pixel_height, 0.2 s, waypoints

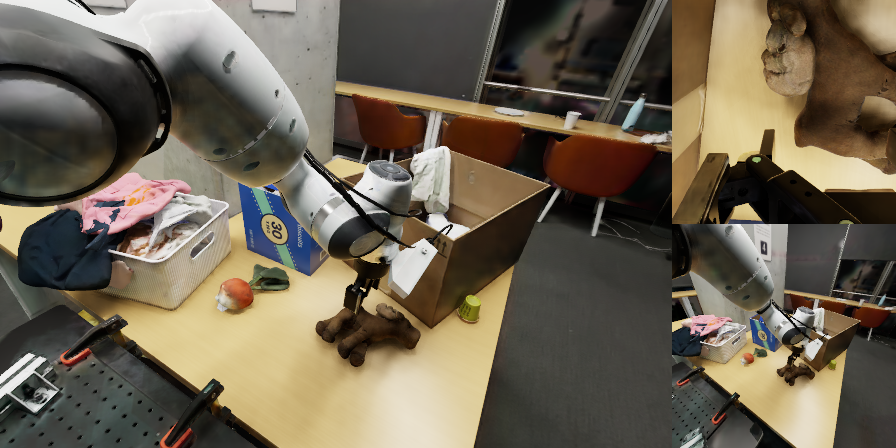R 93 541 556, 0 98 18, -56 14 -81, 82. Camera 635, 3 53 85, 100 -5 0

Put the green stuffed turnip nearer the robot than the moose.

R343279156496482501507
